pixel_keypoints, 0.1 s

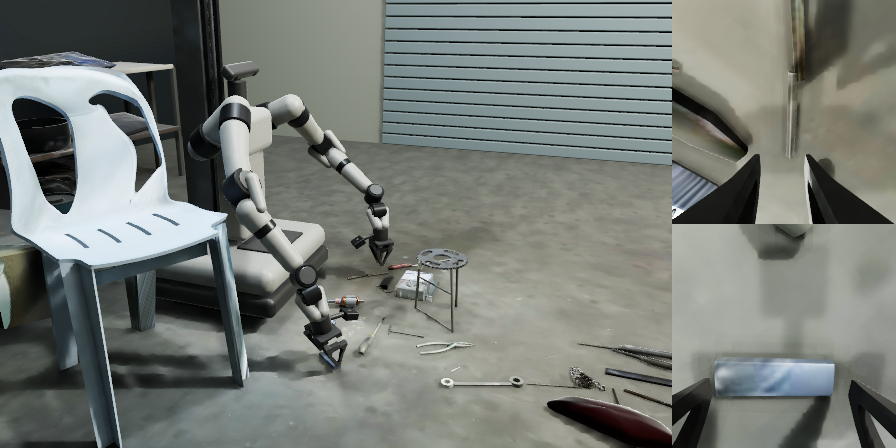R -18 363 1651, 20 87 45, 52 29 -81, 89. L 164 138 2184, 2 94 34, -34 -31 89, 28. Camera 937, 0 -94 -34

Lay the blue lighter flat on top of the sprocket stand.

R484647504483683506504713502 L532507494528549497535557493
